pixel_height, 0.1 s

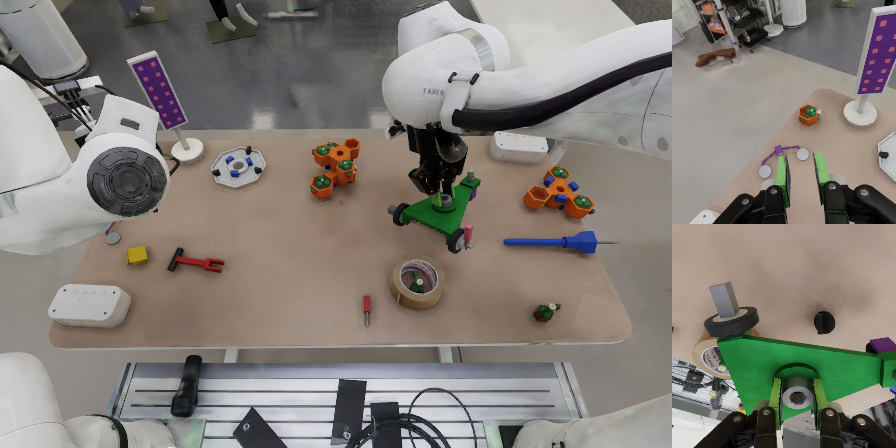R 208 574 454, 24 92 -32, 80 -1 60, 30. L -403 438 444, -58 52 63, 75 3 66, 26. Camera 721, -2 83 56, 100 2 0

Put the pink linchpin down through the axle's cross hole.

R425200146499472503470 L110156283500500500501
